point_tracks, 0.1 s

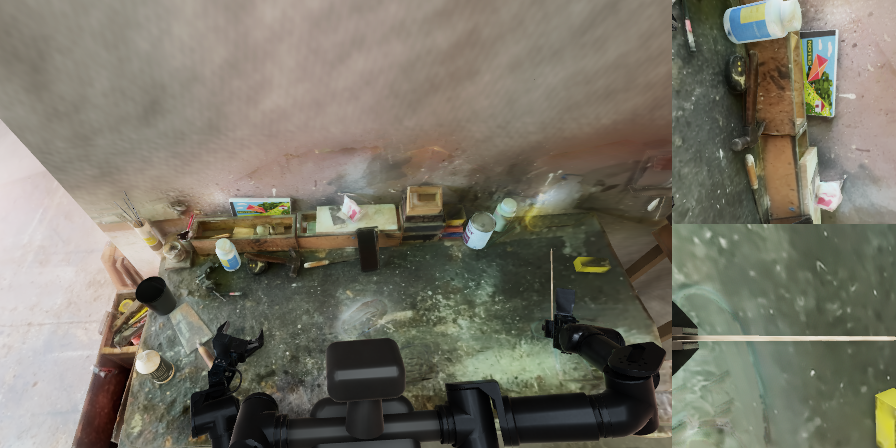R 712 342 1280, 34 18 92, 93 10 -36, 5. L -286 320 1256, 22 -61 76, 97 18 -14, 107. Camera 1336, -2 -57 -82
0: (560.3, 331.0, 1.169)
1: (549.0, 327.6, 1.285)
2: (557.5, 329.0, 1.276)
10: (231.2, 355.8, 1.165)
11: (265.8, 327.8, 1.247)
12: (228.8, 319.2, 1.265)

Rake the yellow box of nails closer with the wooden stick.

0: (567.6, 321.9, 1.188)
1: (561.6, 321.8, 1.297)
2: (568.4, 324.0, 1.287)
